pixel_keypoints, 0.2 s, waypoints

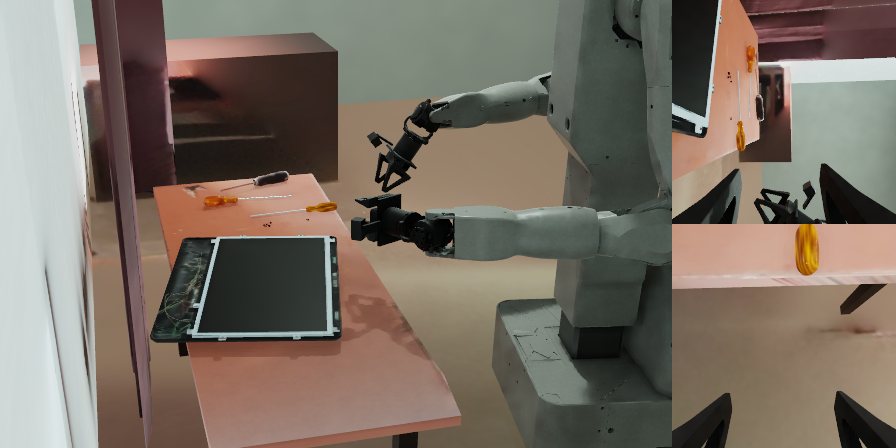R 124 -108 2277, -55 81 21, -20 -38 90, 63. L 55 -28 1867, -66 -22 72, -2 -95 -31, 48. Base. Camera 877, 0 -92 -39

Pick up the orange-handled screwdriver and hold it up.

R572384500550448498542431502 L564499500525457499525505501 B510500500
